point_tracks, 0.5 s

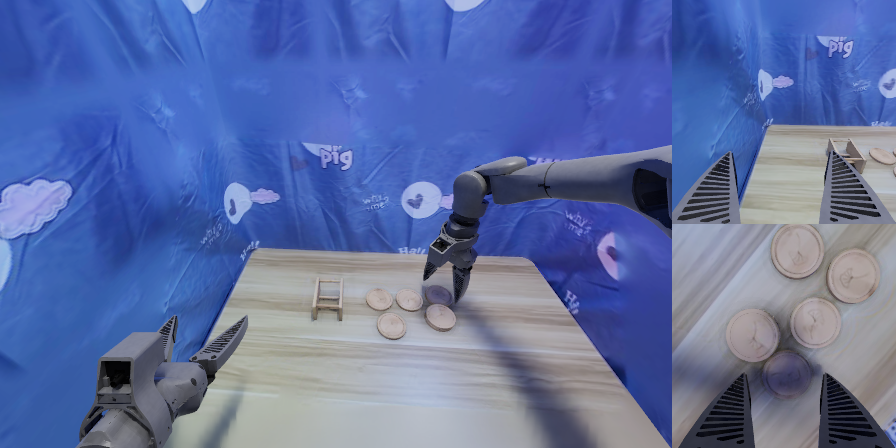R 307 184 787, 0 81 58, -60 -47 65, 95. L -232 180 496, 0 -26 96, 100 0 0, 119. Base. Camera 660, 0 -81 -58
0: (451.8, 256.8, 0.717)
1: (459.4, 300.3, 0.750)
2: (425.4, 275.7, 0.825)
10: (171.1, 375.0, 0.380)
11: (247.3, 322.5, 0.496)
12: (171.6, 322.5, 0.496)
base: (0.000, 0.000, 0.000)

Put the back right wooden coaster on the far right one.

0: (450.9, 256.6, 0.728)
1: (459.2, 299.3, 0.761)
2: (423.9, 275.5, 0.834)
10: (171.1, 374.9, 0.380)
11: (247.3, 322.5, 0.496)
12: (171.6, 322.4, 0.496)
